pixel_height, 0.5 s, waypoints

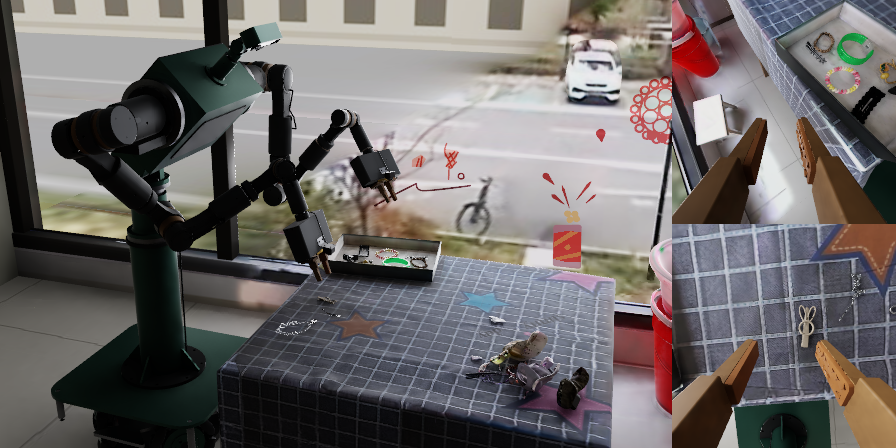R -33 765 1736, 33 93 -15, -43 1 -90, 41. L 167 705 2165, 42 77 -49, -77 1 -64, 20. Camera 832, 0 34 94, 100 0 0

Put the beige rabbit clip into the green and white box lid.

R320281053501503502498 L390198127500501501499
